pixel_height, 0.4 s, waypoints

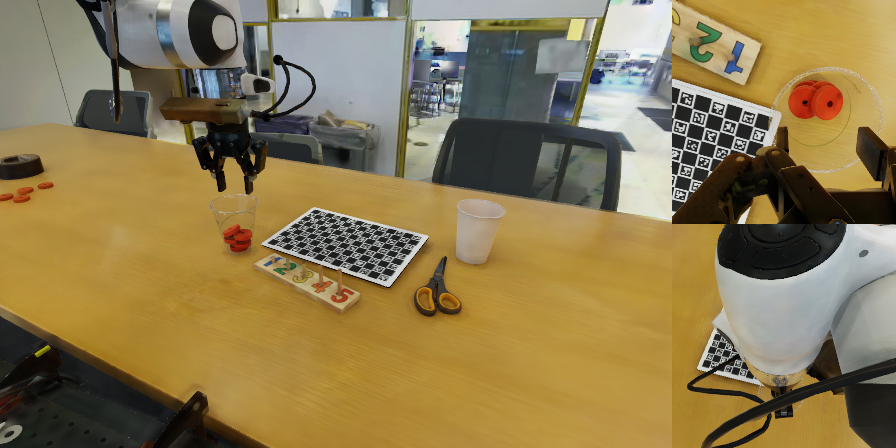R -195 268 708, 1 100 0, -97 1 23, 54. Camera 407, 0 44 90, 100 0 0

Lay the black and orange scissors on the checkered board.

R311205125499501501518
